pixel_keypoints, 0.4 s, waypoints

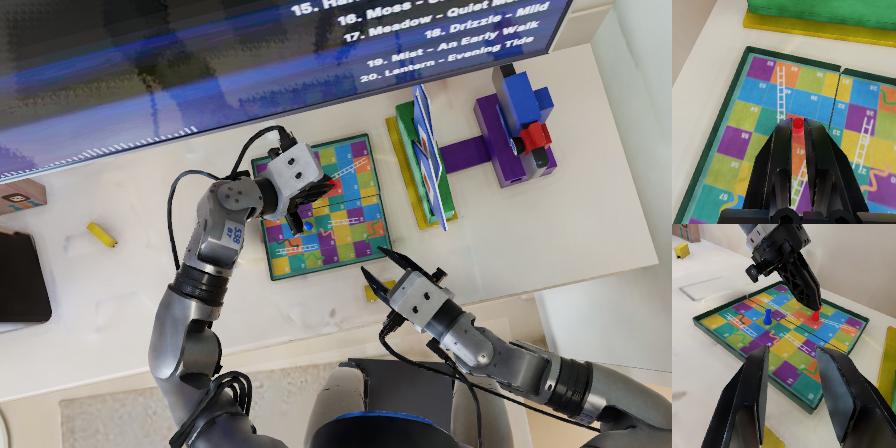R 52 50 784, -70 -58 42, 63 -78 -3, 30. L -13 -57 844, 73 -20 65, 44 87 -23, 7. Camera 850, -12 -18 -98

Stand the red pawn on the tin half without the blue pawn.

R611647500527582500553533500 L422464507495452507488433505
